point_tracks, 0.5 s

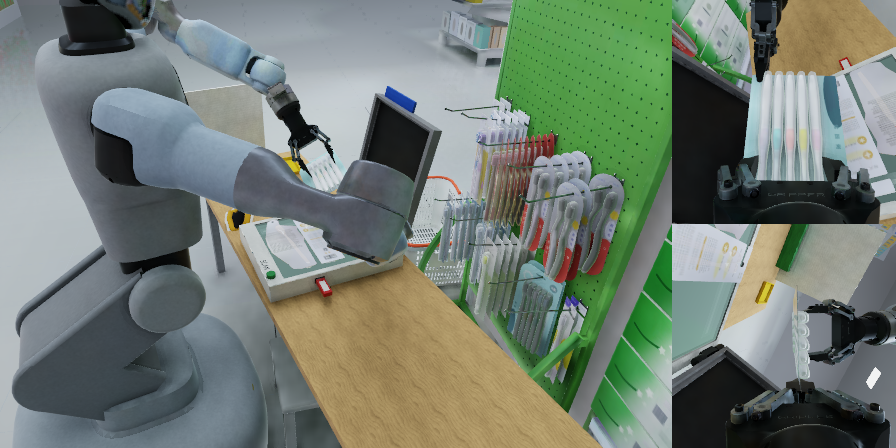R 30 -106 1213, -19 -46 87, -46 -74 -49, 2. L -35 -145 1313, 50 86 -5, -86 51 6, 70. Camera 1229, 0 -84 -54
0: (359.6, 201.6, 1.109)
1: (350.1, 184.5, 1.218)
2: (346.2, 177.6, 1.207)
10: (300.5, 131.1, 1.318)
11: (308.6, 178.2, 1.315)
12: (337.6, 160.9, 1.310)

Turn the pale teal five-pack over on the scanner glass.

0: (359.8, 201.9, 1.105)
1: (351.6, 186.9, 1.218)
2: (345.0, 175.5, 1.200)
10: (300.6, 131.1, 1.319)
11: (315.3, 174.2, 1.315)
12: (331.0, 164.8, 1.312)
